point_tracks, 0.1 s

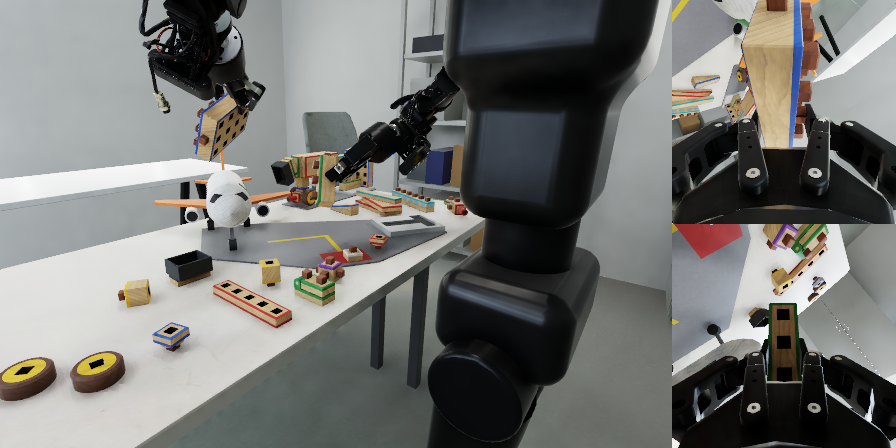R -11 -88 725, -72 58 -38, 25 -30 -92, 32. L -191 -224 683, -14 20 97, -88 -48 -2, 44. Camera 296, 0 -96 -29
0: (372.3, 147.6, 0.771)
1: (327.1, 184.0, 0.749)
2: (333.5, 172.9, 0.701)
10: (220.5, 60.3, 0.566)
11: (215.7, 93.1, 0.682)
12: (246.8, 110.2, 0.683)

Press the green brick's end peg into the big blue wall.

0: (372.3, 147.7, 0.771)
1: (329.0, 180.7, 0.734)
2: (331.4, 176.5, 0.715)
10: (233.3, 58.3, 0.576)
11: (243.9, 96.5, 0.694)
12: (252.5, 102.4, 0.692)
